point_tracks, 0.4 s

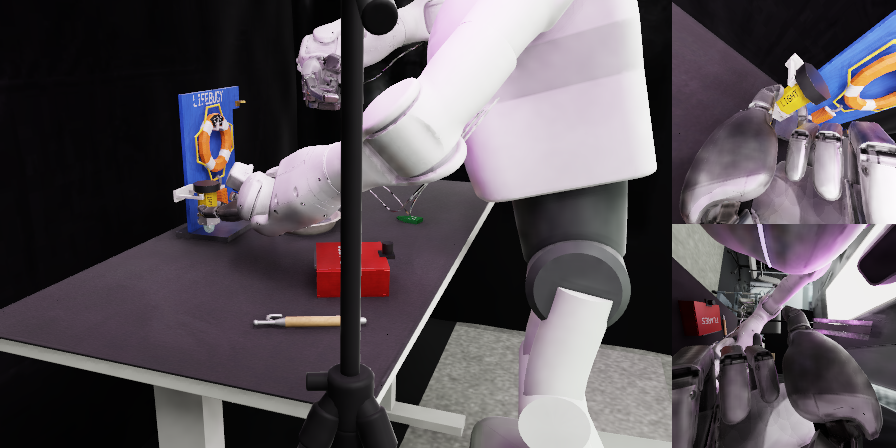R 21 -266 1219, 66 36 -66, 61 -76 19, 54, tips -58 -63 198, -53 -129 198, -28 -78 95, -8 -81 90, 11 -88 80. L -247 -37 1209, -95 -11 30, 32 -28 90, 32, tips -50 79 190, -49 122 192, -28 84 91, -7 86 85, 10 93 75. Camera 391, 0 -96 -28
0: (307.9, 74.6, 1.298)
1: (335.0, 101.0, 1.212)
2: (358.3, 73.4, 1.226)
3: (-0.058, -0.063, 0.198)
4: (-0.053, -0.129, 0.198)
5: (-0.028, -0.078, 0.095)
6: (-0.008, -0.081, 0.090)
7: (0.011, -0.088, 0.080)
10: (264.6, 211.0, 1.172)
11: (214.5, 201.4, 1.232)
12: (200.9, 208.3, 1.186)
13: (-0.050, 0.079, 0.190)
14: (-0.049, 0.122, 0.192)
15: (-0.028, 0.084, 0.091)
16: (-0.007, 0.086, 0.085)
17: (0.010, 0.093, 0.075)

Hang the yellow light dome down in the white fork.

0: (308.0, 74.6, 1.298)
1: (334.7, 101.5, 1.212)
2: (358.7, 73.0, 1.227)
4: (-0.053, -0.128, 0.198)
10: (261.6, 210.4, 1.175)
11: (207.8, 202.7, 1.221)
12: (202.5, 205.3, 1.203)
